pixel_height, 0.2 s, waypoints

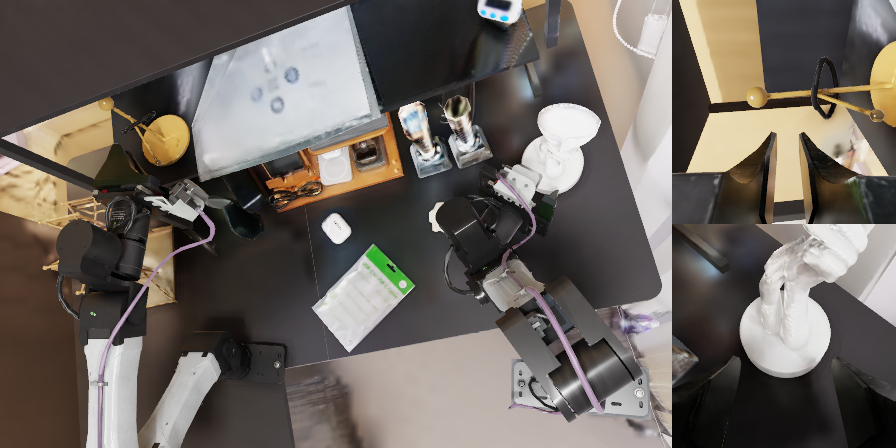R 25 1006 312, 55 25 79, 82 -2 -57, 76. L -575 706 326, 4 9 99, 0 100 -9, 18. Camera 1083, -30 92 25, 95 31 0

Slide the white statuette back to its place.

R536174072504513497501 L123155377500500500501
